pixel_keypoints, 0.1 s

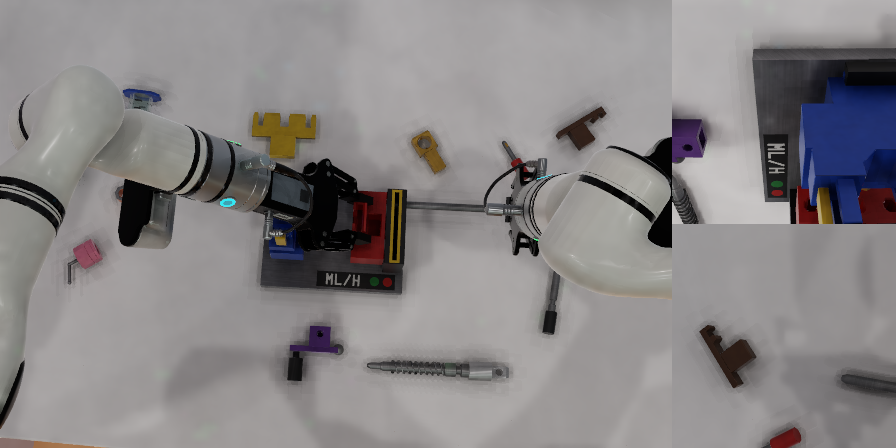R 188 -14 895, 1 -1 100, -5 100 1, 12. L 21 -6 866, 71 22 67, 6 -96 26, 33. Camera 917, 0 -25 -97

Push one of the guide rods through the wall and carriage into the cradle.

R695479500670466500670494500 L431447500522459499519526501
